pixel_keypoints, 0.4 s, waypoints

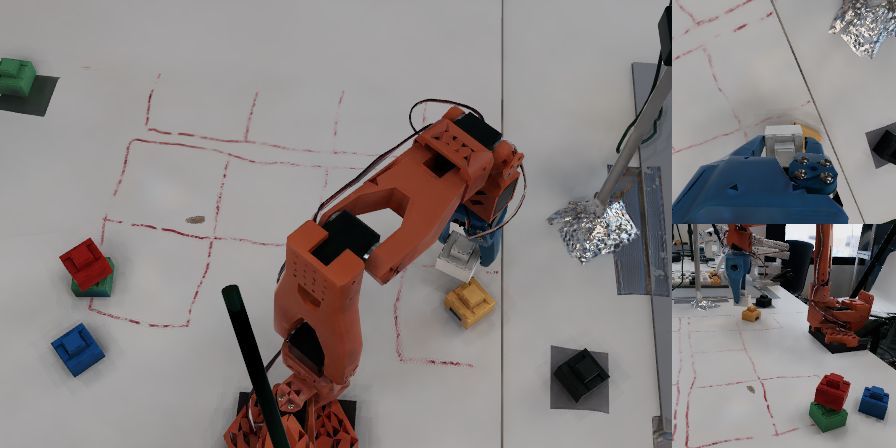R 112 20 790, 3 49 87, 87 42 -27, 30. Camera 763, 0 -47 -88

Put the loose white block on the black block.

R761539430717618440745664438
